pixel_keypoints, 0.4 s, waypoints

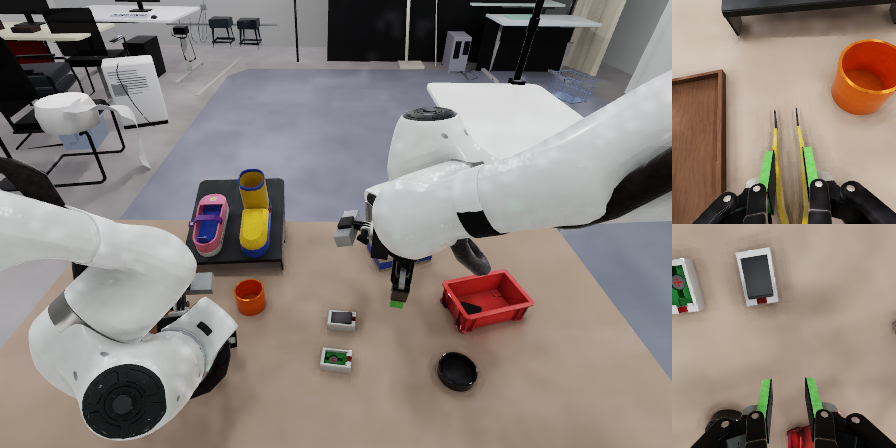R 114 129 685, -1 79 62, 20 -60 77, 34. L -240 205 679, -13 12 98, 99 -9 14, 29. Camera 599, 1 -79 -61

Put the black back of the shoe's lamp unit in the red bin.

R518556523514645516516607522 L353686500382664500357669501
